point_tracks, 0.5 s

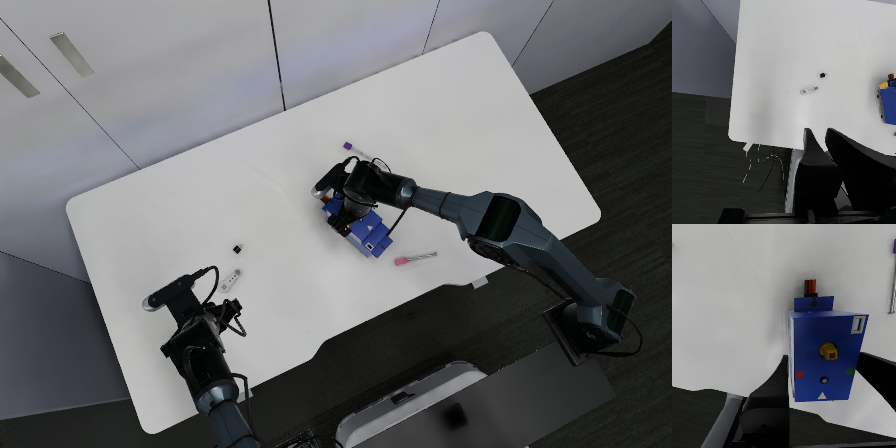R 42 -23 1172, -4 25 97, 67 -71 21, 84. L -238 172 940, -20 1 98, 83 -53 17, 20. Camera 1229, 2 -26 -96
0: (358.9, 197.8, 1.056)
1: (339.1, 230.4, 1.161)
2: (370.0, 197.8, 1.183)
10: (200.0, 332.4, 0.823)
11: (213.7, 313.2, 0.944)
12: (194.3, 325.7, 0.937)

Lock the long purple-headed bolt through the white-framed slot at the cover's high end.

0: (376.4, 167.6, 1.011)
1: (345.7, 203.1, 1.109)
2: (375.5, 169.3, 1.141)
10: (200.1, 332.6, 0.823)
11: (213.6, 313.4, 0.944)
12: (194.6, 325.7, 0.937)
